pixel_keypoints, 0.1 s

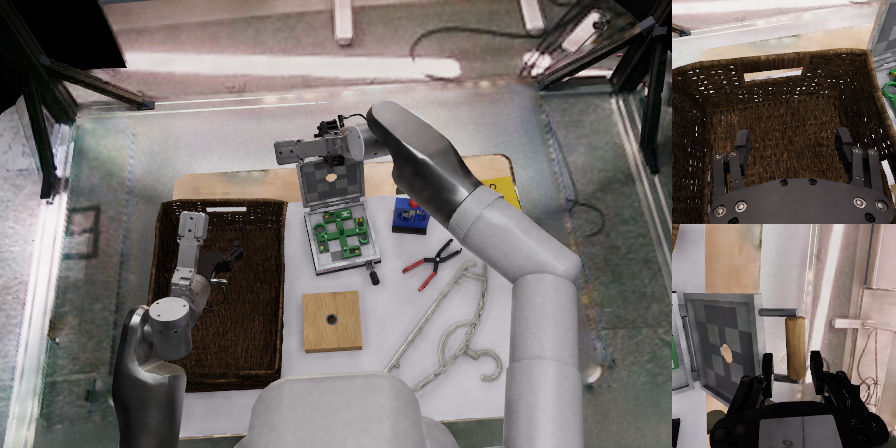R -27 -157 1198, -38 -8 92, -18 -97 -16, 31. L -228 42 1143, 9 -47 88, 99 8 -6, 70. Camera 1238, -2 -41 -91

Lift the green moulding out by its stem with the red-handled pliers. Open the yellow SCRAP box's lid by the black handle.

R524385481498410481494366480
